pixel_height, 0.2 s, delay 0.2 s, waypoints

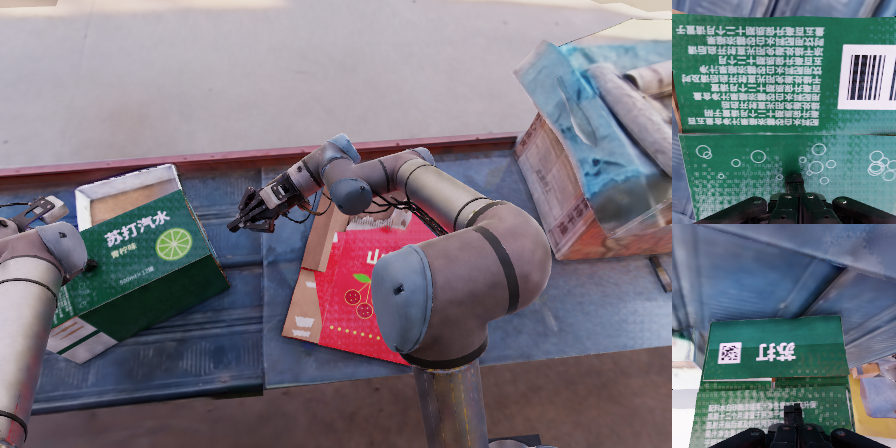R -230 862 470, -83 38 -41, 43 -4 -90, 0. L -496 801 350, 30 94 18, -50 0 87, 1. Camera 995, 0 87 48, 100 0 0

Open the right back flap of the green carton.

R231231124500497504500 L089265194500501500499
